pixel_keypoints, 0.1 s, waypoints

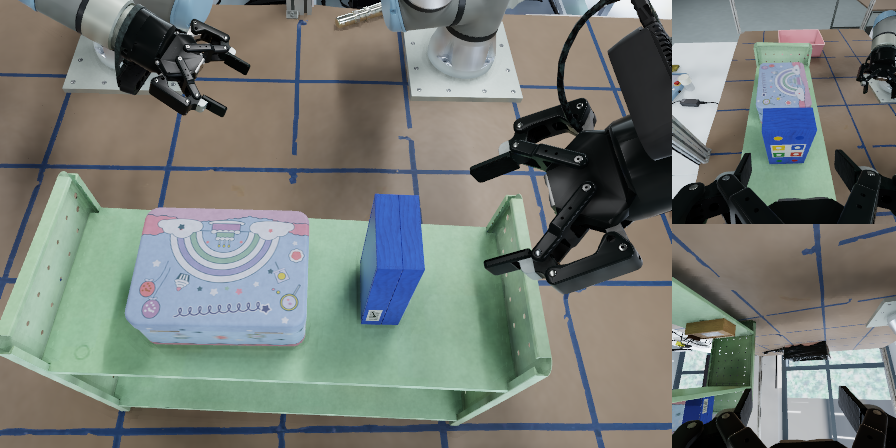R -146 -197 737, 86 45 26, 29 -83 48, 88. L 122 -3 423, -77 31 56, 1 -87 49, 88. Camera 807, 5 -49 -87

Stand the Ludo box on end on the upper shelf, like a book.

done
